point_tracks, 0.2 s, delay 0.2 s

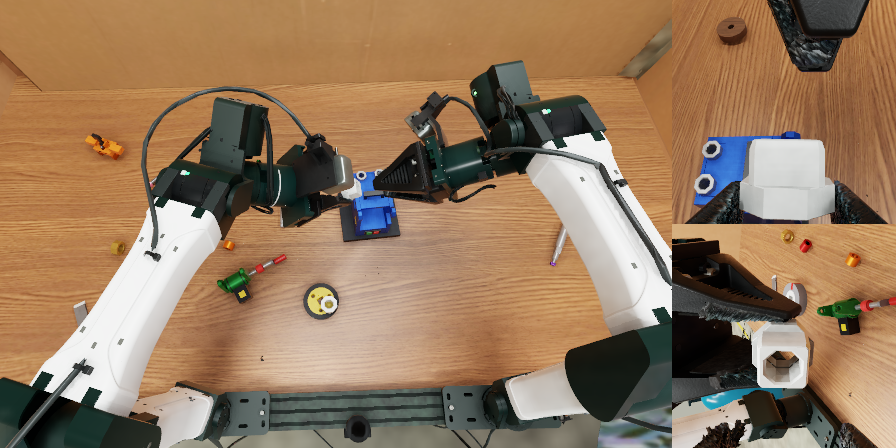R 73 -54 549, -88 23 41, 45 16 88, 35. L 8 -50 576, 82 2 57, 14 96 -23, 31. Camera 785, 1 -37 -93
0: (471.8, 161.4, 0.501)
1: (379.7, 181.5, 0.525)
2: (392.4, 190.9, 0.574)
10: (268.2, 185.0, 0.507)
11: (343.7, 207.2, 0.570)
12: (338.9, 175.6, 0.582)

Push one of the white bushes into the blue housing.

0: (478.9, 153.6, 0.502)
1: (386.3, 172.8, 0.523)
2: (397.5, 183.3, 0.573)
10: (268.2, 184.8, 0.507)
11: (342.2, 197.4, 0.573)
12: (340.3, 184.9, 0.578)
